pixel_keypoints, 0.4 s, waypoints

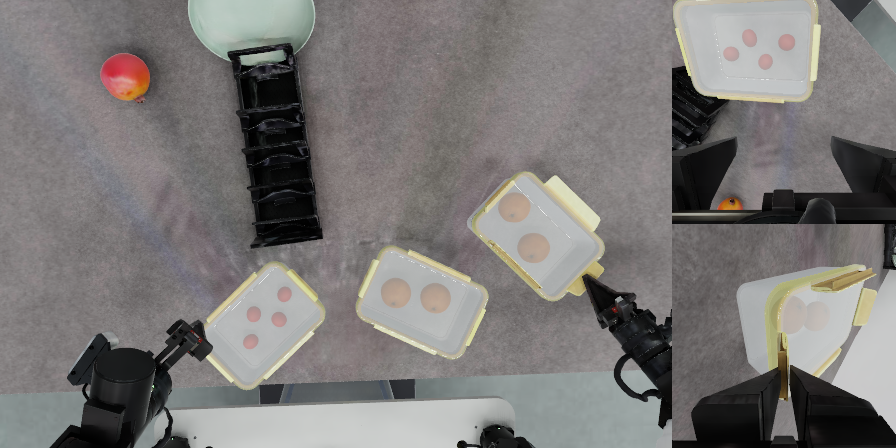R 414 93 770, -34 -70 63, -49 -44 -75, 8. L -232 178 688, 6 -27 96, -71 66 23, 92. Camera 856, 0 4 -100

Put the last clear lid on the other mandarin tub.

R808686499755595496753588504 L304760500317717500367646499
